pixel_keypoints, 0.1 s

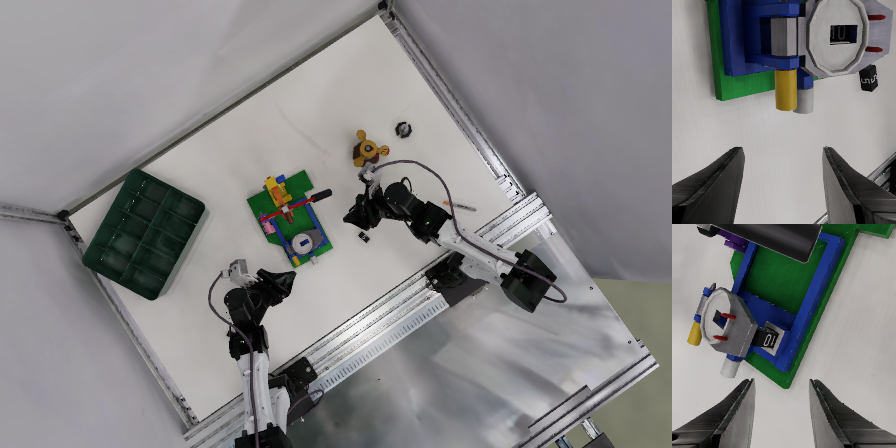R 37 -26 1284, -86 -12 50, 45 -63 63, 32. L -136 141 1314, 30 -69 66, 62 -38 -69, 42. Camera 1425, 0 -8 -100

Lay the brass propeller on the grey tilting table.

R556485517512477517520467516 L432632500457572498443584502
